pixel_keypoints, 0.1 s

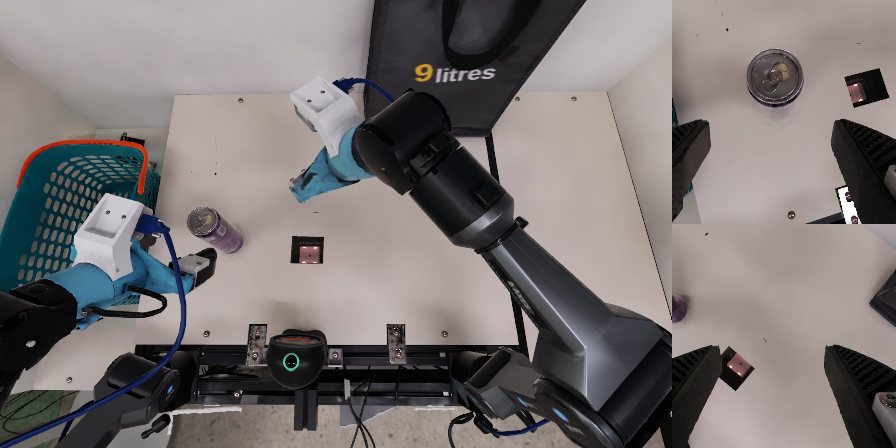R -12 -92 502, -29 -8 95, 77 -61 18, 78. L -249 37 505, 17 -23 96, 96 27 -10, 88. Camera 827, -1 -29 -96

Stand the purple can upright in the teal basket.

R519400500467441499517386501 L287571519376543516318516514
